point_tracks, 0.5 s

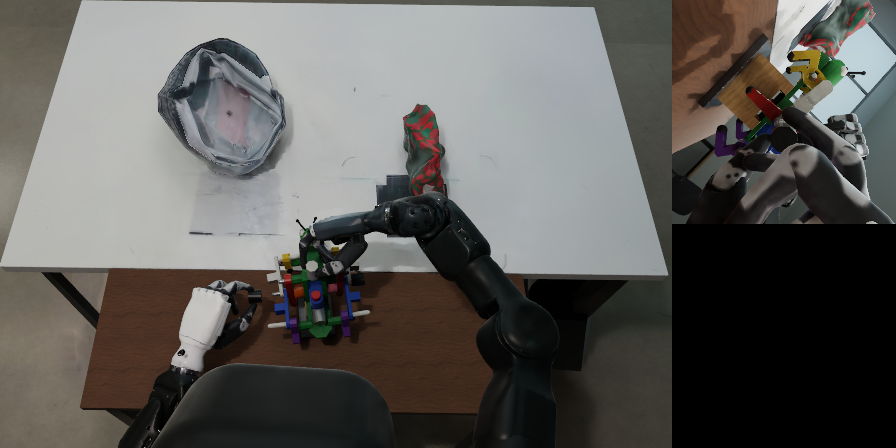R -41 79 1017, -61 78 -17, -79 -56 27, 20, tips -74 91 151, -80 134 160, -83 101 130, -110 121 131, -96 103 84. L -147 129 1079, 94 -20 29, -11 -95 -29, 20, tips 65 99 154, 69 142 159, 74 111 130, 101 133 132, 88 112 84. Camera 1102, 1 -49 -87
0: (354.7, 215.8, 1.038)
1: (320.8, 278.4, 1.012)
2: (302.3, 264.7, 1.023)
3: (-0.074, 0.091, 0.151)
4: (-0.080, 0.134, 0.160)
5: (-0.083, 0.101, 0.130)
6: (-0.110, 0.121, 0.131)
7: (-0.096, 0.103, 0.084)
10: (184.4, 313.6, 1.044)
11: (251.0, 286.7, 1.073)
12: (254.5, 307.5, 1.084)
13: (0.065, 0.099, 0.154)
14: (0.069, 0.142, 0.159)
15: (0.074, 0.111, 0.130)
16: (0.101, 0.133, 0.132)
17: (0.088, 0.112, 0.084)

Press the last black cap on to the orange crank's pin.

0: (354.8, 215.7, 1.038)
1: (316.3, 274.9, 1.015)
2: (307.0, 268.0, 1.020)
10: (187.0, 314.3, 1.047)
11: (254.0, 292.2, 1.079)
12: (255.8, 302.6, 1.085)
